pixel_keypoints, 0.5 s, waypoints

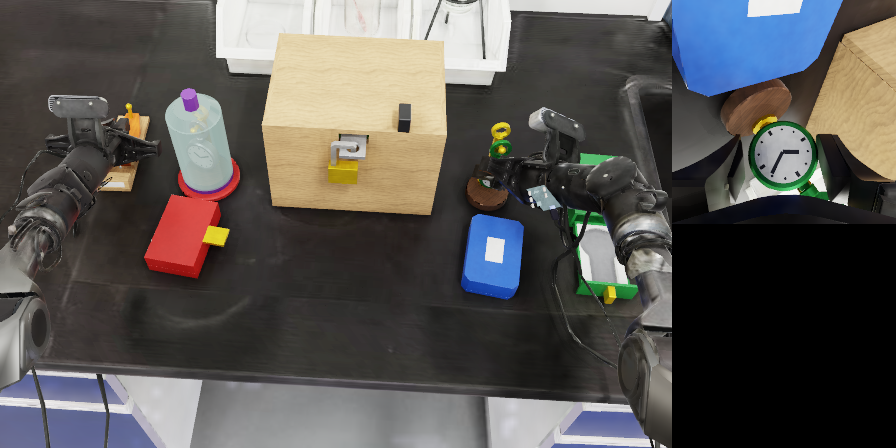R 235 -66 967, -43 -15 89, -85 -28 -45, 51. L -341 -155 1037, 6 -53 85, -100 -5 4, 0. Camera 816, 0 -57 -82

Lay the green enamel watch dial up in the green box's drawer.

R721441492676439491646420495 L256404500279353500291354500
